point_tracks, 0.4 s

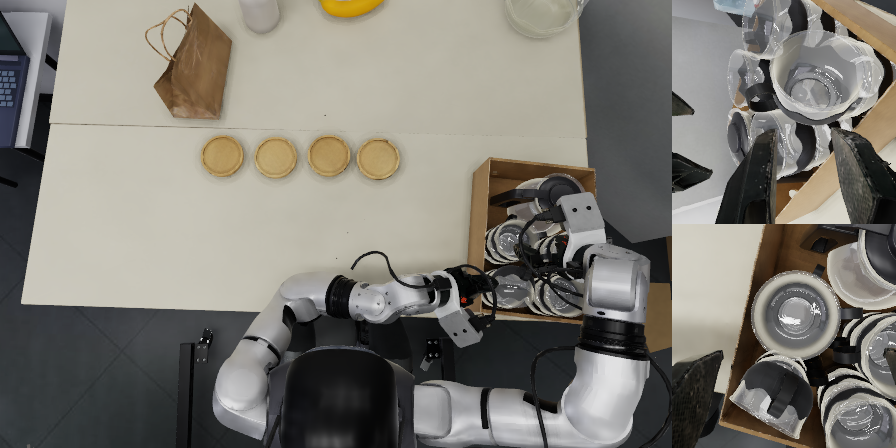R 335 33 687, -8 -17 98, 99 -15 6, 82. L 251 104 713, 86 1 52, -46 46 76, 26. Camera 896, -1 -18 -98
0: (594.5, 263.8, 0.569)
1: (513.6, 249.2, 0.684)
2: (574.0, 239.7, 0.690)
10: (433.0, 291.4, 0.651)
11: (476.0, 291.0, 0.731)
12: (496.3, 281.5, 0.696)

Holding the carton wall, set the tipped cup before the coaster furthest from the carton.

0: (597.7, 261.8, 0.563)
1: (515.9, 245.2, 0.677)
2: (577.3, 235.4, 0.682)
10: (444.5, 290.5, 0.645)
11: (485.0, 290.8, 0.727)
12: (506.6, 282.3, 0.691)
